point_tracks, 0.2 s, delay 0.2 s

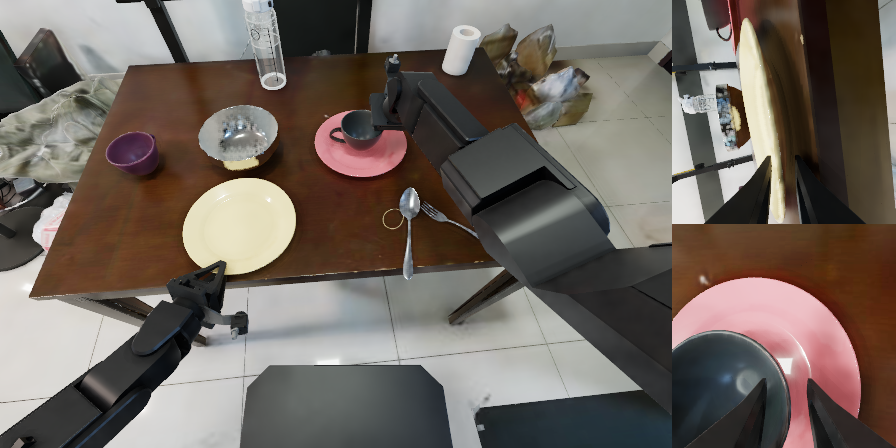R 106 -230 693, -18 3 98, 98 -7 18, 31. L -217 86 564, 28 -61 75, -10 75 65, 18. Base. Camera 548, 0 -50 -87
0: (401.9, 102.5, 0.575)
1: (371.0, 124.8, 0.689)
2: (391.9, 124.7, 0.698)
10: (178.1, 323.8, 0.474)
11: (222.4, 275.9, 0.576)
12: (219.4, 262.8, 0.551)
base: (0.000, 0.000, 0.000)

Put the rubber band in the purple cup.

0: (403.5, 94.1, 0.548)
1: (370.0, 119.8, 0.660)
2: (392.2, 120.0, 0.671)
10: (170.0, 339.7, 0.456)
11: (217.7, 287.6, 0.558)
12: (214.1, 274.2, 0.533)
